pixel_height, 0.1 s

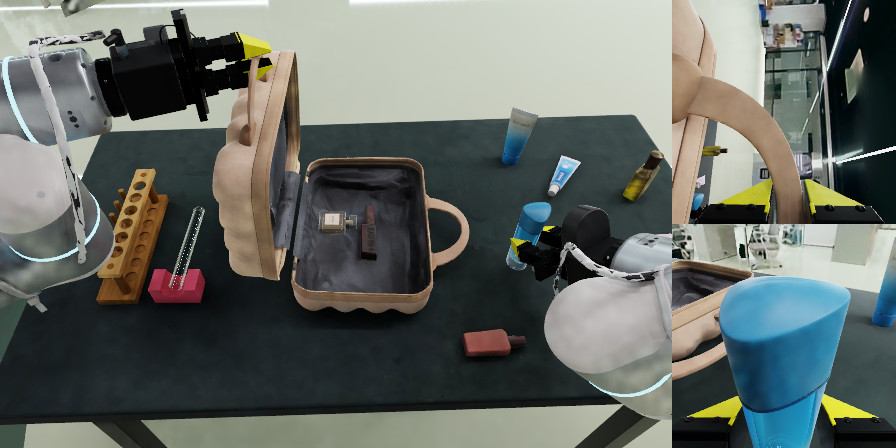R 298 634 498, -41 51 76, 88 0 48, 38. L -104 322 550, 94 2 35, 3 -100 -2, 14. Camera 699, -2 76 65, 100 3 0

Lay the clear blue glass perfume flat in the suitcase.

R530237076499499500462 L260058376500500500486
